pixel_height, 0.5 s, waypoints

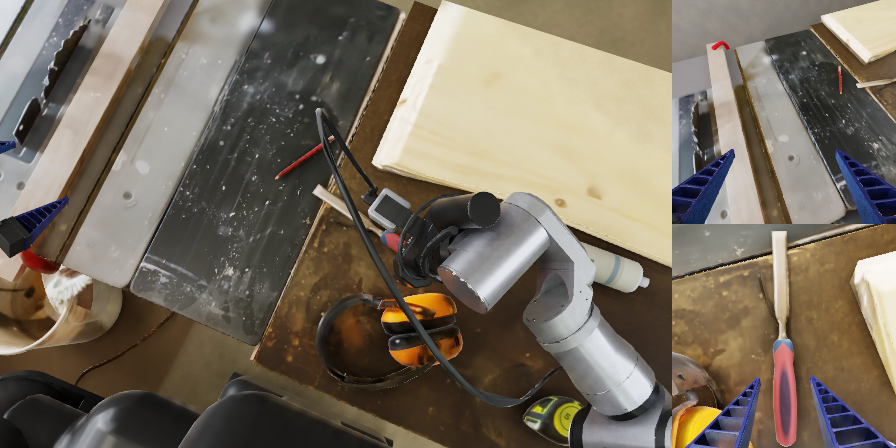R 108 843 138, -28 94 20, 58 0 82, 53. L -379 684 203, 57 59 58, 72 -1 -70, 103. Camera 891, 0 98 20, 100 0 0

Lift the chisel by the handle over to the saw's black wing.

R406248025500500500494
